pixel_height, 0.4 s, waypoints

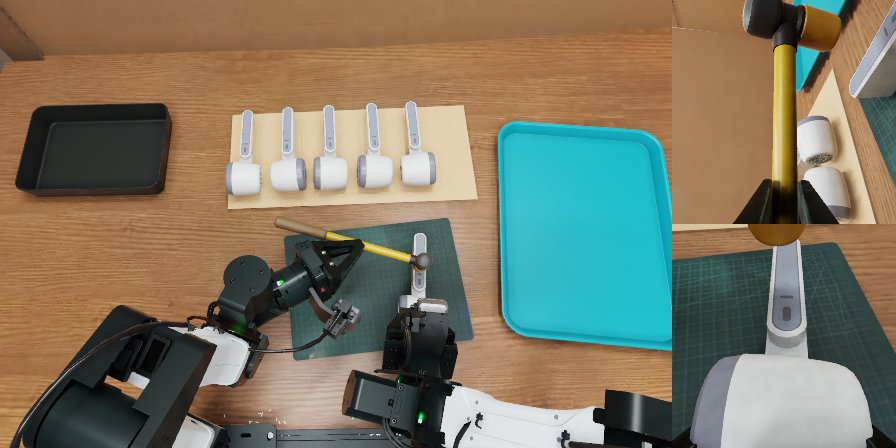R 111 755 124, 10 58 81, 99 -3 -10, 51. L 13 677 213, 83 16 53, -7 98 -19, 13. Camera 801, -2 94 35, 100 2 0

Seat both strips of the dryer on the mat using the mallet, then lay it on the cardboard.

R414321039495500503496 L356255118497500500487
